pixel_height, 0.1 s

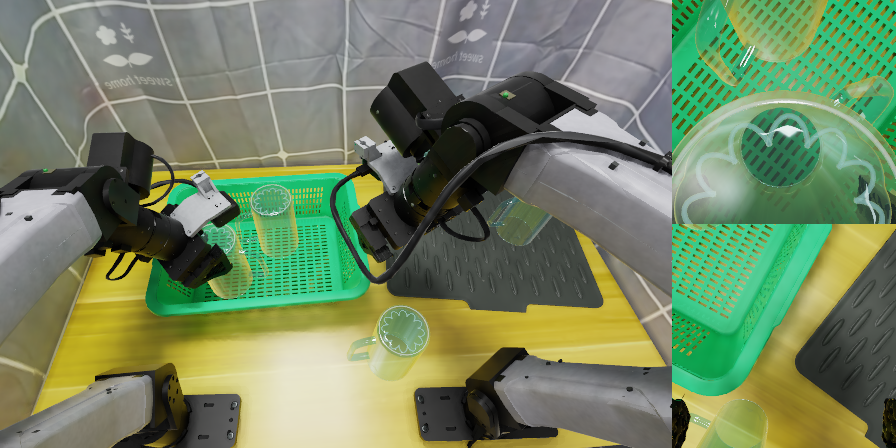R 88 400 280, -17 95 26, 83 -1 56, 93. L -188 482 286, 34 89 30, 69 -2 -72, 71. Camera 592, 2 81 59, 100 -2 0

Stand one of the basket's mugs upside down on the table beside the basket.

R393213201502506502501 L206246150502501500494
